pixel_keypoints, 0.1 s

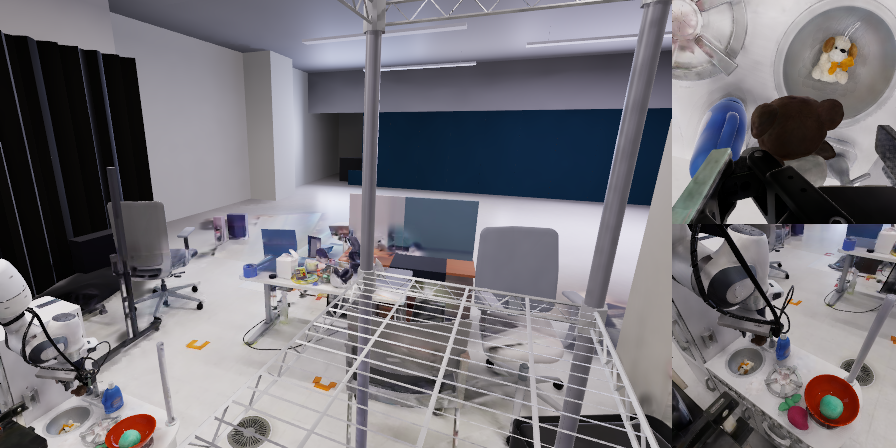R -1015 652 1386, -12 93 35, -99 -11 -4, 72. Camera 1120, 0 -97 -25

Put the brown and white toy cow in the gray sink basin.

R250705510266740512245739512
